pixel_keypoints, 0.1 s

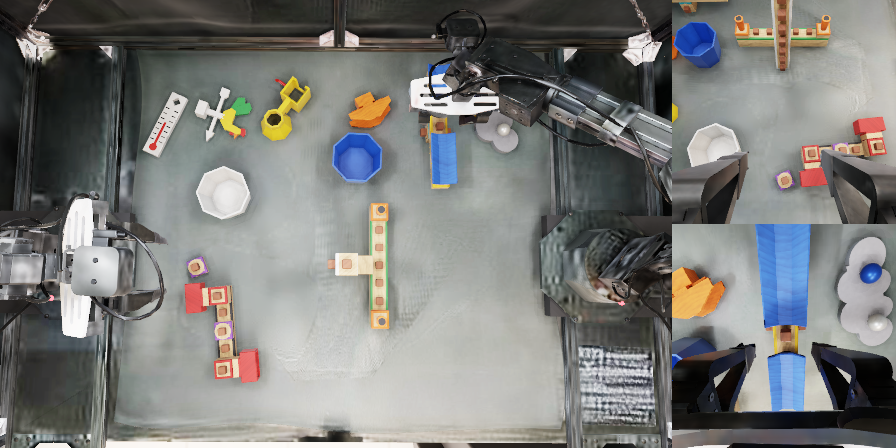R 188 -181 793, -1 9 100, 100 1 1, 55. L -230 54 590, 57 8 81, 0 100 -9, 55. Camera 864, 1 -10 -100

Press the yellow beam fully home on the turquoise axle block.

R628305502585343502630344502 L226561500323609500325517501
